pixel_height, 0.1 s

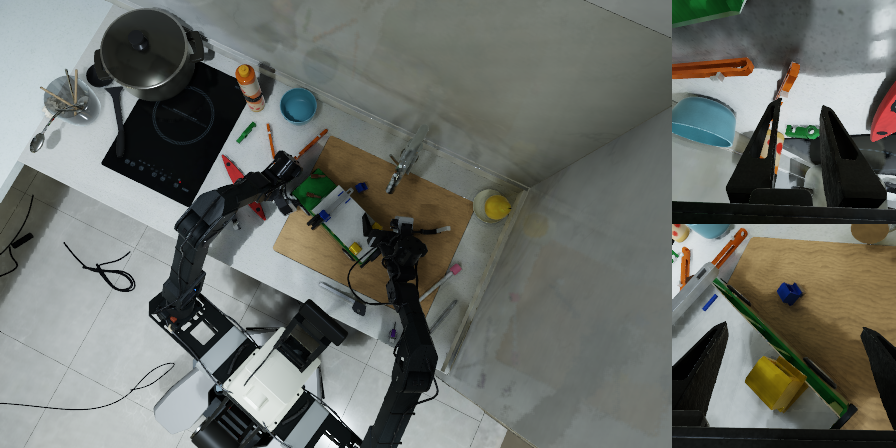R 132 1321 224, -20 50 84, 92 39 -2, 92. L -169 1386 365, -4 90 43, -89 17 -42, 25. Camera 1458, 1 99 16, 100 -1 0

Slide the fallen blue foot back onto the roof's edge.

R381219137500500500501 L274174063502507507499
